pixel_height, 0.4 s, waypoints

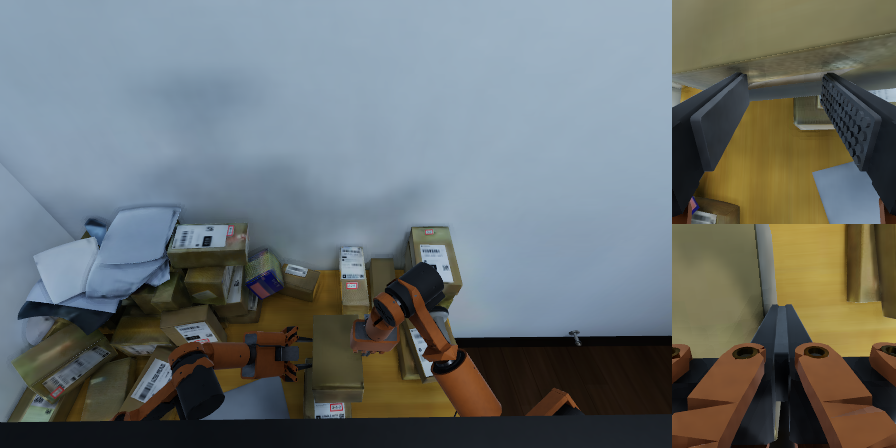R 72 751 274, -2 98 18, 100 3 -4, 0. L -64 773 277, 51 80 31, 3 34 -94, 48. Base. Camera 985, 0 75 66, 100 0 0

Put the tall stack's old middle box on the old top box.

R362361226500500500500 L303363204500500500501
